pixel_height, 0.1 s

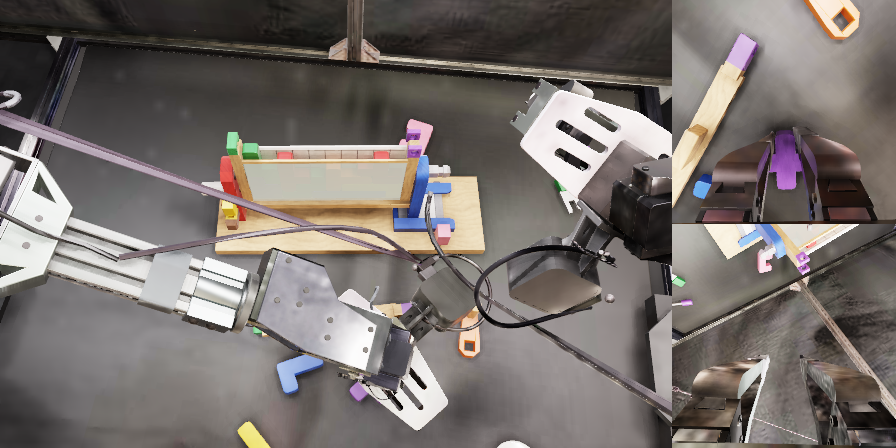R 173 399 288, -16 60 78, -86 -47 18, 27. L 50 685 140, 13 99 11, 63 1 -78, 15. Camera 699, -1 90 43, 100 1 0

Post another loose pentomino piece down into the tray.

R551113301500500500501 L386365028500500500485
